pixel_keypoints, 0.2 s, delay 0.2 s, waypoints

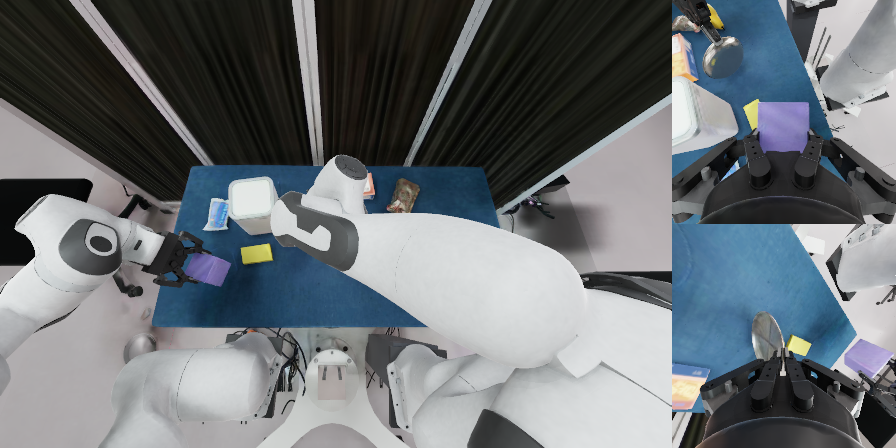R -108 35 737, -42 44 80, -71 40 -59, 4. L -364 115 684, 43 42 80, -28 90 -32, 60. Camera 875, 1 -36 -93

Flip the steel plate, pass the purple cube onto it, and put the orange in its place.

R489498526466523497463525501 L328536505368575502379541495
